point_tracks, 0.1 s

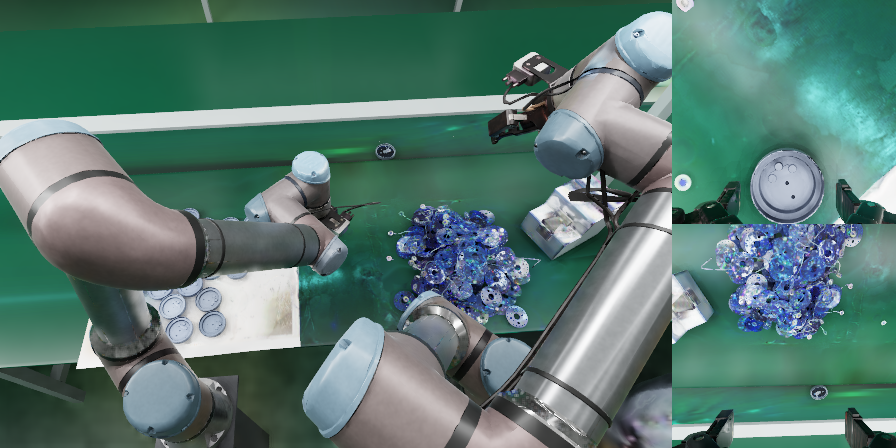R 338 -163 752, -7 11 99, -100 4 -7, 88. L -49 57 1072, 0 56 83, -61 65 -44, 79. Camera 945, 0 -56 -83
0: (554.8, 112.1, 0.633)
1: (543.5, 136.1, 0.756)
2: (488.2, 137.7, 0.748)
10: (315.5, 219.6, 0.973)
11: (305.6, 258.0, 1.050)
12: (329.0, 233.0, 1.094)

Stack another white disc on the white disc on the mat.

10: (295.6, 210.4, 0.951)
11: (288.2, 250.9, 1.028)
12: (310.5, 224.6, 1.073)
